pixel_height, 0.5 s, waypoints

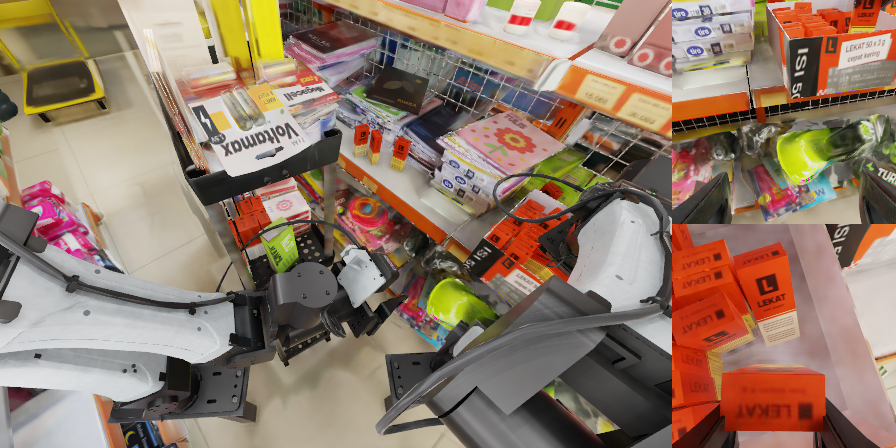R 425 404 244, 51 83 25, 41 2 -91, 38. L 101 416 210, 84 26 47, 49 1 -87, 65. Camera 546, 3 78 62, 100 -3 0

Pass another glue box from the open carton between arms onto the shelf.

R560232219505437485495 L388282130500500500501
